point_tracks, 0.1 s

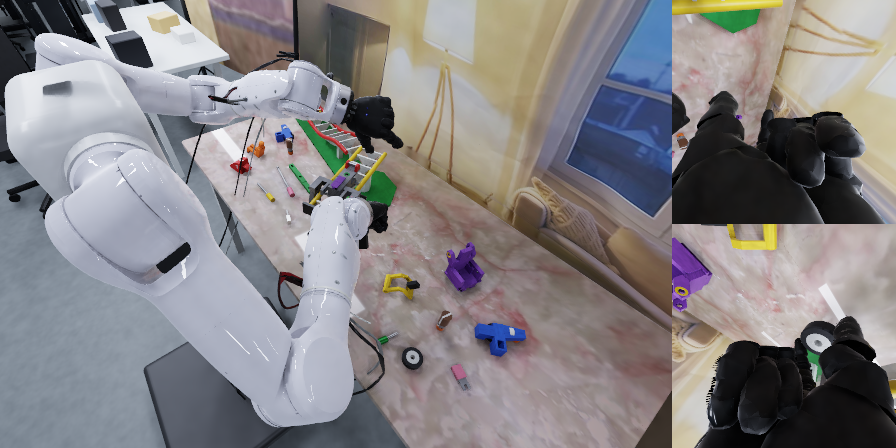R 77 22 872, -21 55 81, -76 42 -49, 44, tips -23 -123 182, -20 -181 187, -18 -134 104, -4 -136 98, 14 -135 95. L 114 -195 785, 21 65 73, 97 -21 -9, 42, tips 2 128 198, 4 181 186, 1 131 108, 14 131 99, 30 132 94. Camera 773, 0 -66 -75
0: (377.7, 205.6, 0.775)
1: (372.3, 226.9, 0.888)
2: (355.5, 237.2, 0.856)
3: (-0.023, -0.123, 0.182)
4: (-0.020, -0.181, 0.187)
5: (-0.018, -0.134, 0.104)
6: (-0.004, -0.136, 0.098)
7: (0.014, -0.135, 0.095)
10: (376.8, 99.6, 0.697)
11: (394.7, 142.1, 0.782)
12: (370.1, 147.9, 0.788)
13: (0.002, 0.128, 0.198)
14: (0.004, 0.181, 0.186)
15: (0.001, 0.131, 0.108)
16: (0.014, 0.131, 0.099)
17: (0.030, 0.132, 0.094)

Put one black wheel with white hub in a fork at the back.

0: (382.2, 197.6, 0.743)
1: (371.2, 219.1, 0.855)
2: (357.3, 227.1, 0.829)
10: (369.4, 93.3, 0.682)
11: (390.0, 139.0, 0.760)
12: (364.9, 144.2, 0.770)
